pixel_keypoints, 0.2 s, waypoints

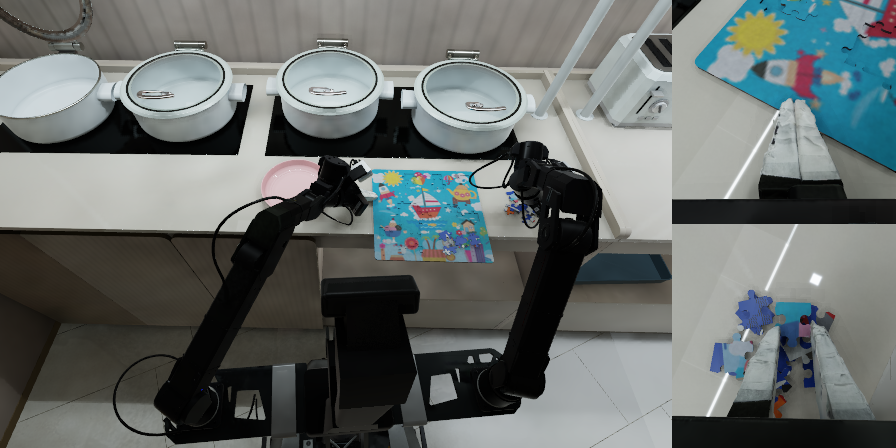R 544 -61 966, 61 20 77, 38 78 -50, 26. L 105 -79 999, 76 -7 64, 47 75 -47, 0. Camera 809, 0 -55 -84

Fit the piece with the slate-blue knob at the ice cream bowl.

R685462476682463485695477493 L505459500539462500535454500
